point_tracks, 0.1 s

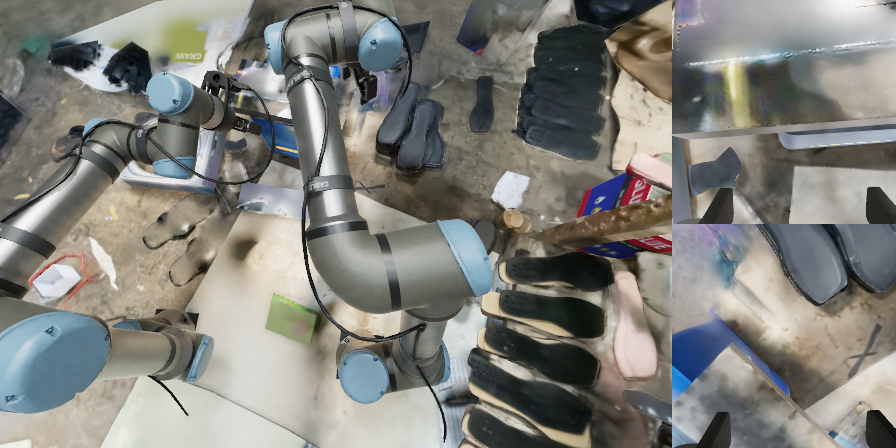R 51 -354 769, 3 24 97, 50 84 -23, 87. L -264 -281 840, 17 -14 98, 94 31 -12, 87. Camera 980, -5 -23 -97
0: (357.2, 53.5, 0.653)
1: (345.1, 75.7, 0.781)
2: (365.8, 105.4, 0.757)
10: (221.7, 117.9, 0.723)
11: (261.6, 132.0, 0.833)
12: (228.2, 122.0, 0.846)

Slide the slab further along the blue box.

0: (358.6, 56.8, 0.647)
1: (346.6, 78.2, 0.775)
2: (367.6, 108.4, 0.751)
10: (228.3, 119.5, 0.722)
11: (267.5, 132.8, 0.832)
12: (233.8, 123.1, 0.845)
